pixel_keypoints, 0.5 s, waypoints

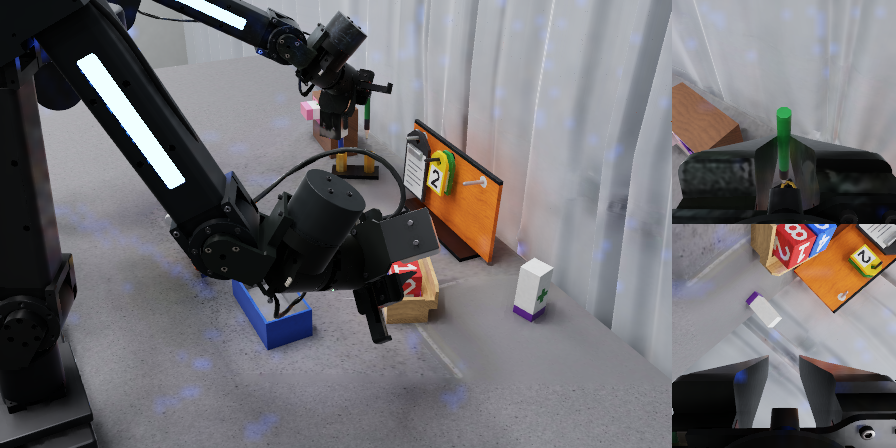R 76 43 759, 68 4 74, -25 -93 27, 27. L 54 -240 1228, 47 8 88, 84 26 -47, 9. Camera 611, 0 -85 -53

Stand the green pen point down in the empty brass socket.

R494558500573589499561526501 L503290504537314505528310501
